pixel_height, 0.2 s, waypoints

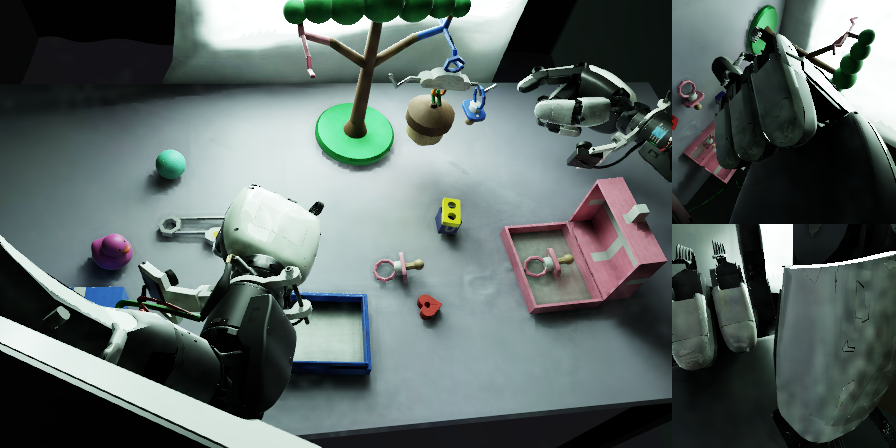R 360 570 628, -100 -9 -4, 6 -32 -95, 53, tips 13 111 79, 13 32 85, 21 74 13, 40 72 5, 56 71 -7. L -13 574 311, 24 95 19, 19 -24 95, 57, tips 24 -110 81, 26 -28 83, 20 -73 15, 36 -72 4, 53 -71 -8. Camera 702, 9 83 55, 99 -11 0

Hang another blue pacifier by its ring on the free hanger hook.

R535098133500500500507t500499500i500501500 L251287122498515512497t500499500i500501500
